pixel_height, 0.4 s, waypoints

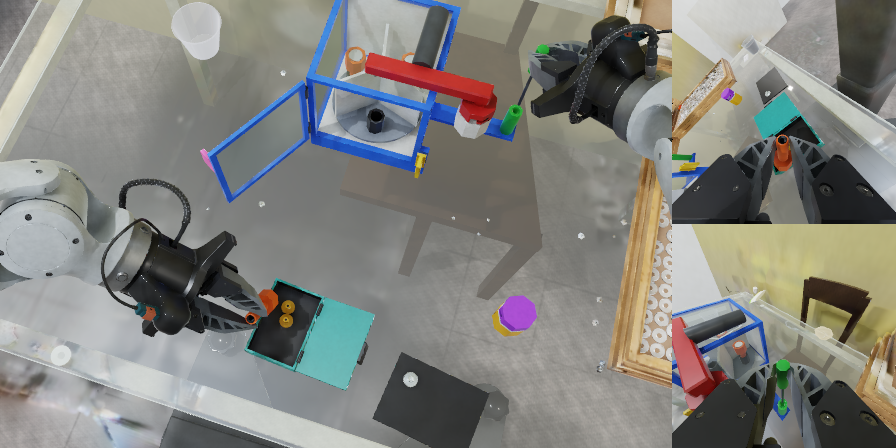R 243 650 440, -39 53 75, 89 0 46, 14. L -97 741 152, 70 68 -24, -67 49 -56, 14. Camera 834, 0 94 34, 100 0 0

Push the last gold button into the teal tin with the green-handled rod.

R543058185500500500486 L258317093483498506486
